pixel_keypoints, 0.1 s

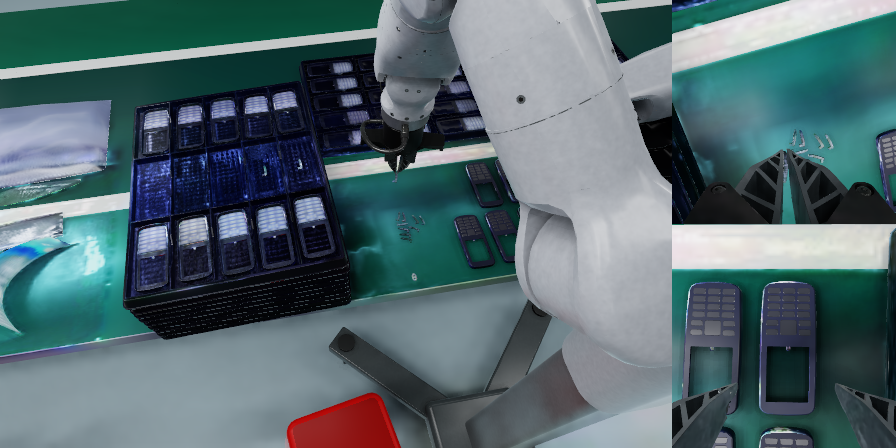R 394 -104 913, -4 33 94, 99 -14 9, 65. L 115 -98 835, 1 48 87, 99 9 -6, 2. Camera 762, -1 -56 -83

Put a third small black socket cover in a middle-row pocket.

R718382500669429500709421500 L546344457545409465537408464
